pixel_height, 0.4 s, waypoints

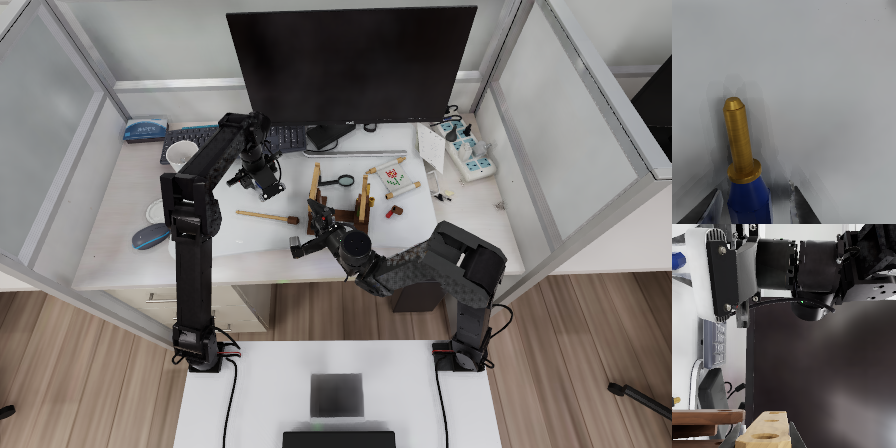R -66 705 455, -56 -4 83, 0 -100 -5, 22. L -232 819 606, -6 99 9, -78 1 -62, 36. Camera 833, -1 87 50, 100 1 0

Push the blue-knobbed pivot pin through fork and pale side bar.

R312205128500500500487 L259182017501500500468
